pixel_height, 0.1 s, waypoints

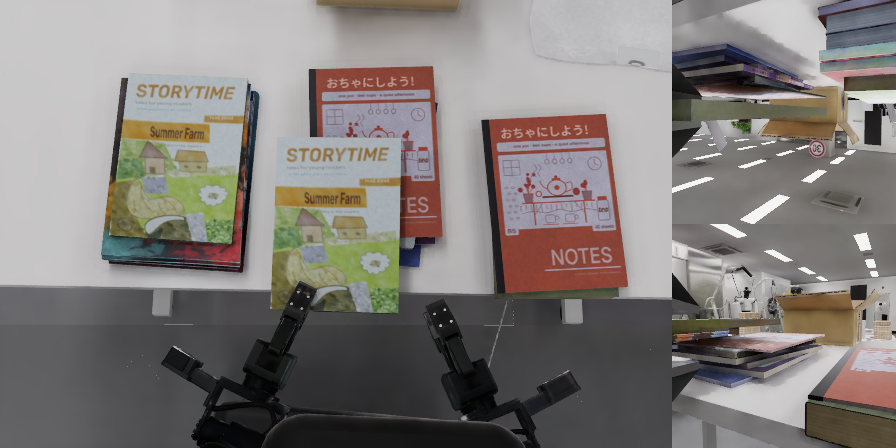R 135 1087 119, -38 9 92, 4 100 -9, 36. L -43 1081 144, 43 -1 90, -1 -100 0, 12. Camera 1152, 0 98 22, 100 0 0

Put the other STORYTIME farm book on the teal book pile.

R445293073488504496499 L250289077499499502488
